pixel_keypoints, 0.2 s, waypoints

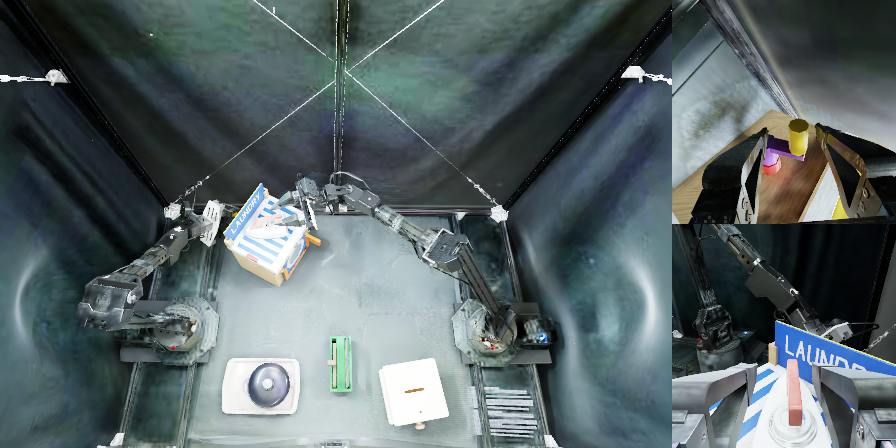R -173 -24 1081, -96 28 1, -26 -88 40, 42. L -330 -24 1243, 47 -30 83, 34 -81 -48, 47. Camera 1231, 1 -44 -90

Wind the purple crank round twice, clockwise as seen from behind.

R493463498455497498451465501 L373503499401482507399491490
